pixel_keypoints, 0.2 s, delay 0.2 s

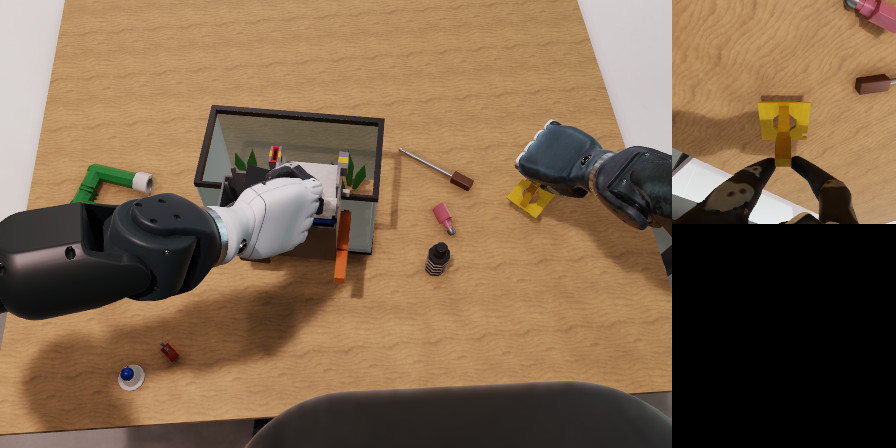R 288 -60 893, 23 19 95, -75 -60 30, 10, tips 11 99 172, 12 132 180, -3 97 122, -22 100 124, -41 101 123. L -72 -32 711, -15 -45 88, 94 22 27, 12, tips -10 101 173, -10 135 185, 4 98 123, 23 100 124, 41 103 123. Camera 886, 0 -45 -89

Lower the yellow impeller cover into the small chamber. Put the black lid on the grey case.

R707401500705444502694432498t500500500l500500500 L450530504450456501434451505i500500500l500500500
